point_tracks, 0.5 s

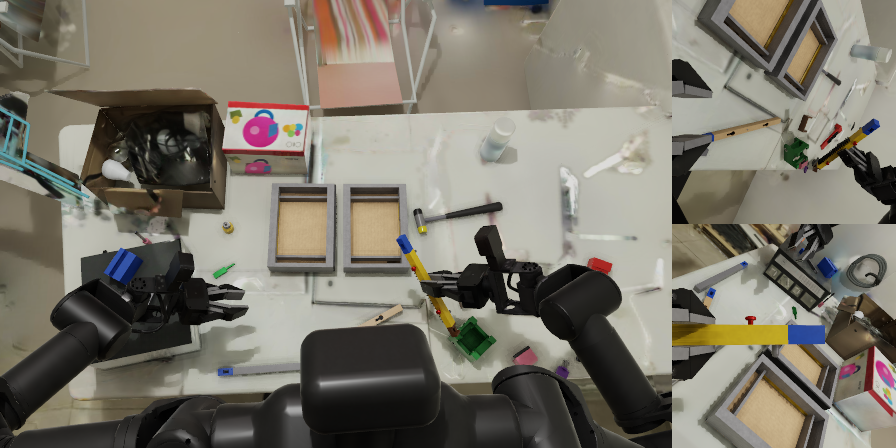R 197 123 1109, -79 2 61, 53 -49 70, 18. L -204 165 1120, 86 10 50, 29 72 -63, 32. Camera 1308, -1 -33 -94
0: (486.4, 286.2, 1.036)
1: (427.1, 288.5, 1.096)
2: (434.4, 278.2, 1.123)
10: (181.5, 300.9, 1.060)
11: (241.1, 312.9, 1.103)
12: (236.8, 292.5, 1.137)

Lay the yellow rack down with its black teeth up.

0: (454.4, 287.9, 1.056)
1: (395.6, 288.6, 1.101)
2: (398.4, 282.9, 1.117)
10: (207.4, 302.1, 1.085)
11: (266.9, 313.1, 1.106)
12: (264.3, 294.3, 1.143)
